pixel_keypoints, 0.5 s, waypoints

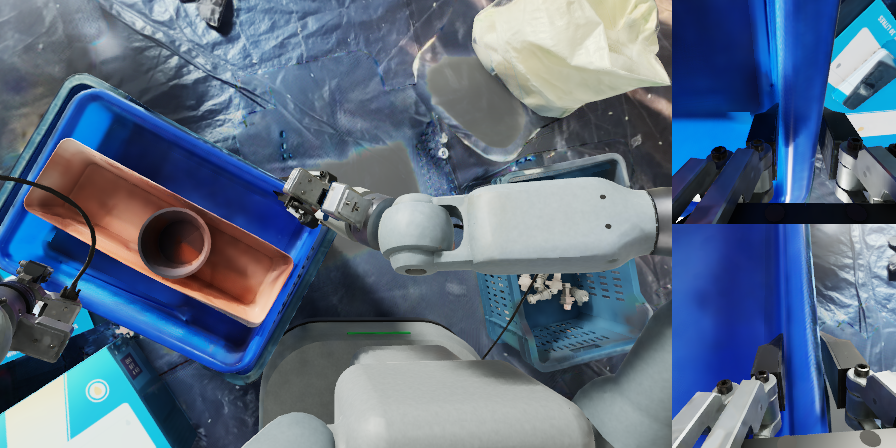R -97 -66 740, -67 -27 69, 42 -90 5, 24. L -482 86 701, -33 -11 94, -45 89 -5, 23. Camera 1253, 11 -1 -99

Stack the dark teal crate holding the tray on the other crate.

R490467514437471511454417514 L184605509201605506220548508
